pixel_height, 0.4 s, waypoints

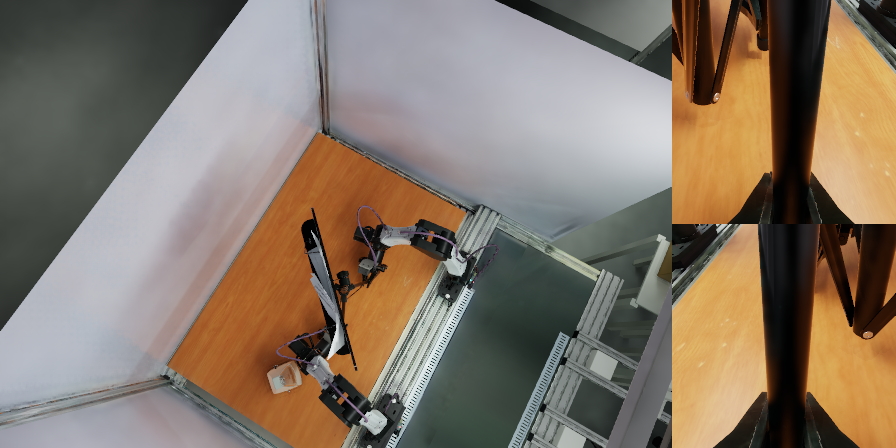R 110 1673 199, -31 34 -89, -90 19 39, 12. L 23 1684 45, 63 34 70, 78 -19 -60, 12. Camera 1734, 0 97 25, 100 0 0

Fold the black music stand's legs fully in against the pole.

R356289084488492518488 L344314071518508499488
